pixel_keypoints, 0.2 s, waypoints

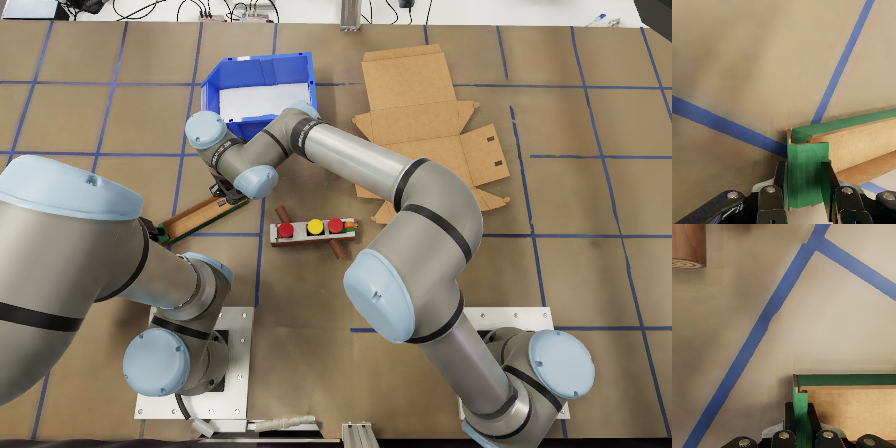R -253 -84 1007, -1 31 95, -86 49 -17, 10. L -458 28 957, 49 -2 87, 71 -57 -41, 27. Camera 959, 1 -31 -95

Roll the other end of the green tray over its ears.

R395425501410451500404456502 L276519500329506498318524502
